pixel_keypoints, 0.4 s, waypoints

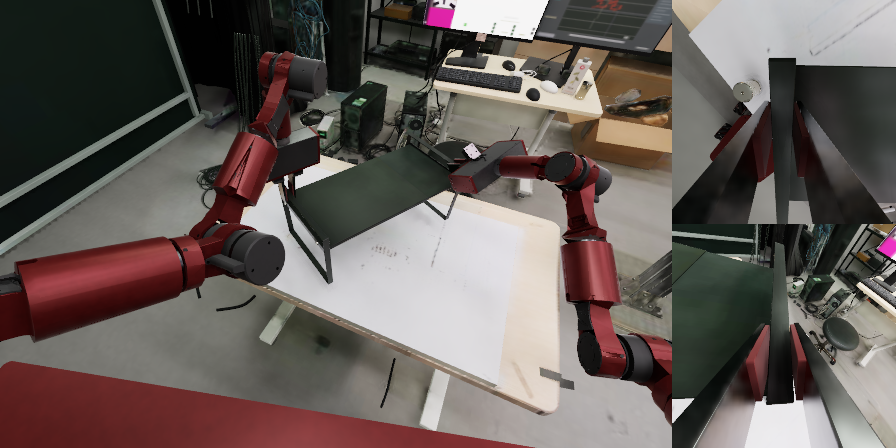R 315 -154 840, -32 -19 93, 81 -56 17, 15. L -115 -73 767, -1 67 74, 84 -40 38, 15. Base. Head 8 48. Camera 737, 0 -67 -74

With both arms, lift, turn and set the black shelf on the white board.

R660445436625440452632435447 L446384519456445512448449522 B500500500
